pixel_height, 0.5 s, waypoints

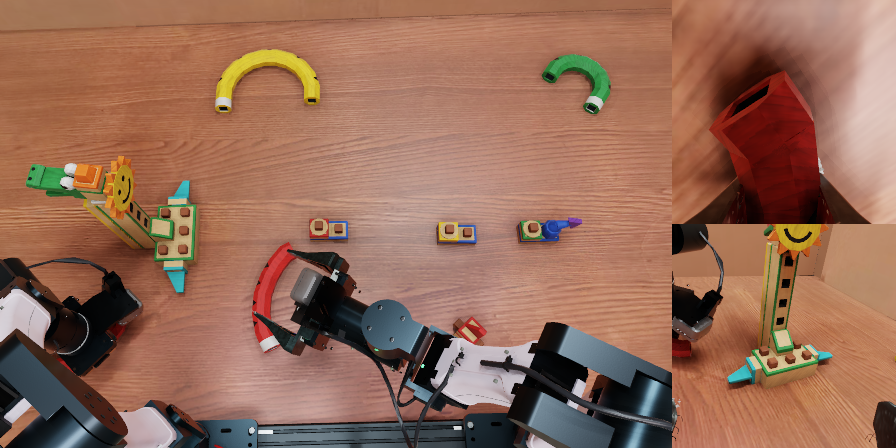R -87 748 182, -87 14 47, 45 -13 88, 92. L -381 892 124, 0 100 0, 72 -1 -69, 28. Camera 908, -1 94 34, 100 1 0

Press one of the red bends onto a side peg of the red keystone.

R297278170495507497501 L084334054505500505472
